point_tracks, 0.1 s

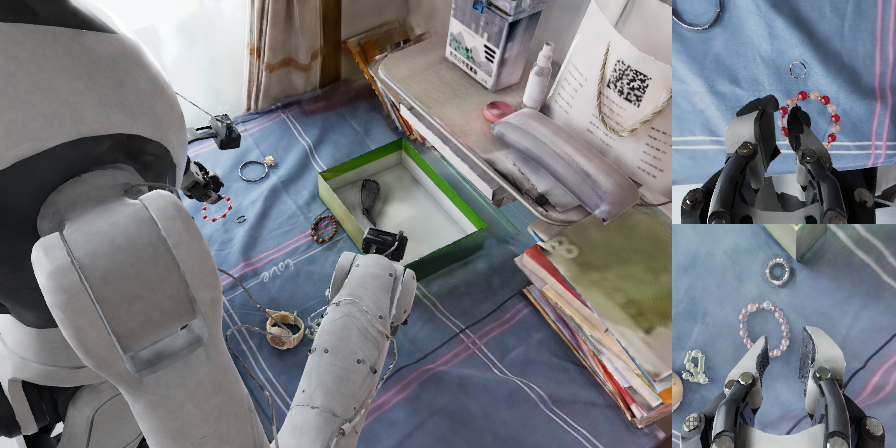R 74 155 1025, 11 28 95, 96 22 -17, 27. L -229 -53 1141, 40 40 82, 49 67 -56, 7. Camera 920, 1 -64 -77
0: (376.6, 305.4, 0.911)
1: (366.2, 312.6, 1.029)
2: (393.1, 319.5, 1.021)
10: (174.3, 165.1, 1.042)
11: (216.5, 200.6, 1.133)
12: (211.1, 191.3, 1.149)

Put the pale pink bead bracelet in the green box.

0: (375.8, 309.2, 0.927)
1: (366.2, 316.8, 1.046)
2: (392.2, 323.3, 1.037)
10: (190.0, 163.8, 1.033)
11: (233.6, 197.1, 1.124)
12: (229.7, 190.1, 1.135)
